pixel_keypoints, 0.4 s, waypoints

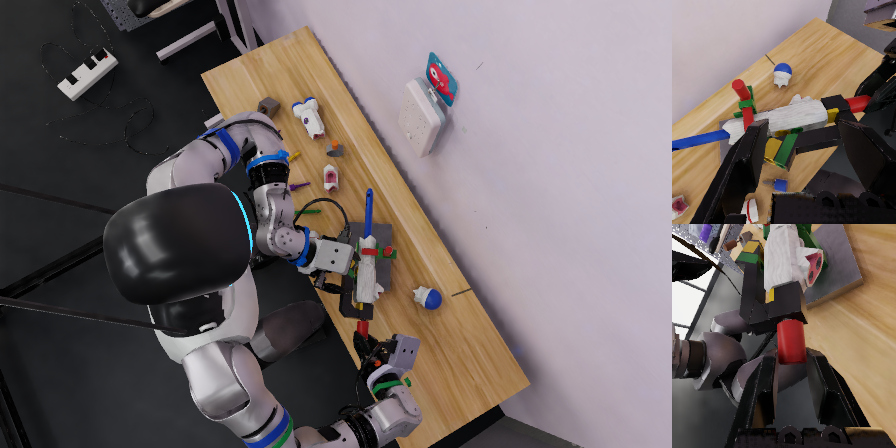R 51 217 935, -35 -60 72, 75 28 60, 22. L 27 92 901, 74 39 55, -30 92 -25, 60. Camera 1067, 0 -27 -96

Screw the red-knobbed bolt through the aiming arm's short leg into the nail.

R553746500514665493538671507 L464539500507607498522542501
